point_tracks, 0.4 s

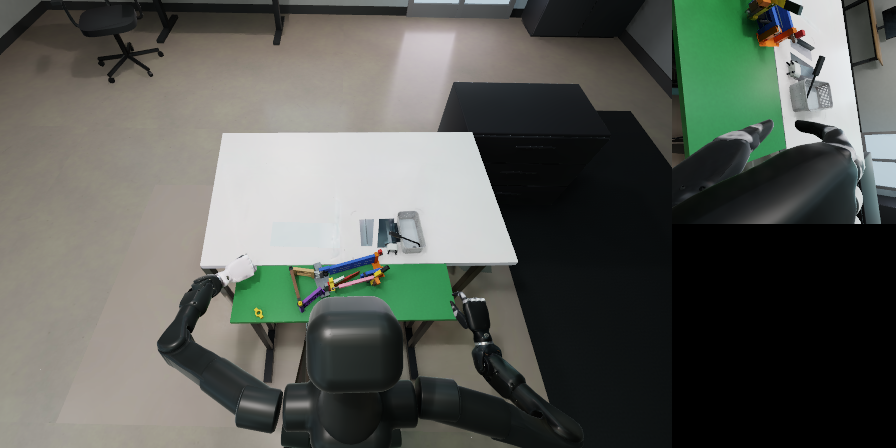R 391 251 1131, -43 -33 84, 12 -94 -31, 20, tips 2 92 166, 2 133 185, -10 96 122, -27 101 119, -48 106 117. L -355 173 1331, -13 -5 99, 94 -33 11, 21, tips -4 104 163, -3 145 171, 7 110 114, 24 113 115, 42 111 114. Camera 1249, 1 -56 -83
0: (479.9, 318.7, 1.030)
1: (450.6, 303.6, 1.137)
2: (453.4, 293.2, 1.125)
3: (0.002, 0.092, 0.166)
4: (0.002, 0.133, 0.185)
5: (-0.010, 0.096, 0.122)
6: (-0.027, 0.101, 0.119)
7: (-0.048, 0.106, 0.117)
10: (242.3, 273.6, 1.212)
11: (251.6, 265.8, 1.333)
12: (241.6, 269.4, 1.329)
13: (-0.004, 0.104, 0.163)
14: (-0.003, 0.145, 0.171)
15: (0.007, 0.110, 0.114)
16: (0.024, 0.113, 0.115)
17: (0.042, 0.111, 0.114)

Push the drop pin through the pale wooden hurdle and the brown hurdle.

0: (479.9, 319.2, 1.030)
1: (450.2, 304.9, 1.138)
2: (453.3, 293.0, 1.124)
3: (0.002, 0.093, 0.166)
4: (0.002, 0.132, 0.184)
10: (245.5, 271.6, 1.232)
11: (253.5, 263.7, 1.353)
12: (242.1, 266.5, 1.346)
